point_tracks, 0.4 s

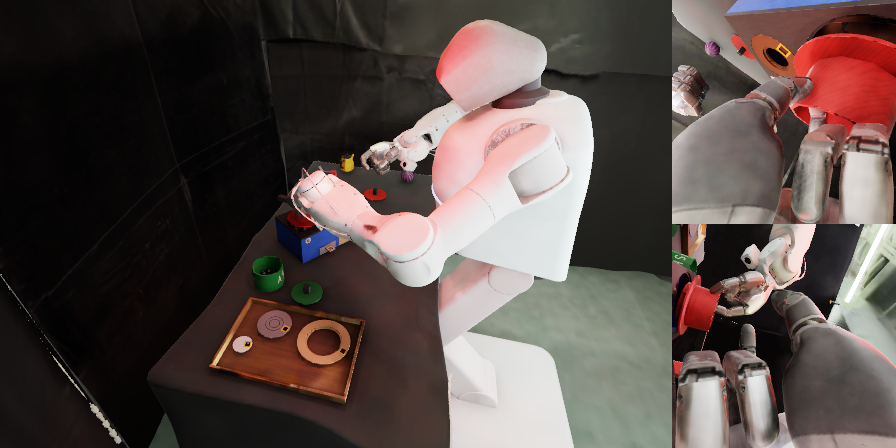R 127 -187 1242, -27 64 -72, 90 -10 -43, 34, tips -47 -73 198, -44 -116 198, -24 -78 95, -3 -79 90, 15 -86 80. L -53 -51 1167, 30 44 85, -89 -19 41, 1, tips -40 89 189, -41 98 188, -26 77 97, -6 78 92, 12 85 81. Camera 784, 0 -82 -58
0: (381.3, 148.7, 1.328)
1: (367.1, 168.3, 1.253)
2: (382.5, 165.5, 1.230)
3: (-0.047, -0.073, 0.198)
4: (-0.044, -0.116, 0.198)
5: (-0.024, -0.078, 0.095)
6: (-0.003, -0.079, 0.090)
7: (0.015, -0.086, 0.080)
10: (304.5, 187.1, 1.066)
11: (315.9, 206.9, 1.172)
12: (321.8, 208.1, 1.163)
13: (-0.040, 0.089, 0.189)
14: (-0.041, 0.098, 0.188)
15: (-0.026, 0.077, 0.097)
16: (-0.006, 0.078, 0.092)
17: (0.012, 0.085, 0.081)

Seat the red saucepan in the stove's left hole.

0: (381.4, 148.7, 1.328)
1: (366.7, 168.4, 1.254)
2: (382.8, 165.5, 1.230)
3: (-0.046, -0.074, 0.198)
4: (-0.044, -0.115, 0.198)
10: (304.6, 189.8, 1.070)
11: (316.1, 209.3, 1.176)
12: (321.7, 210.4, 1.168)
14: (-0.041, 0.098, 0.189)
16: (-0.006, 0.079, 0.092)
